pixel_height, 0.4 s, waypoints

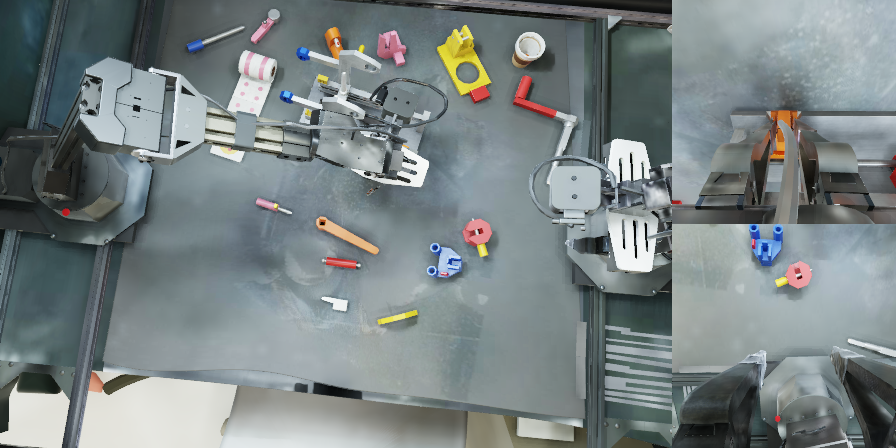R 317 675 131, -25 97 1, 7 1 100, 50. L 82 892 269, 11 96 25, -94 2 33, 12. Camera 919, 1 98 19, 100 -1 0

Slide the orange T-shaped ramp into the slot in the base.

R573221244500500500501 L380165027500499500494
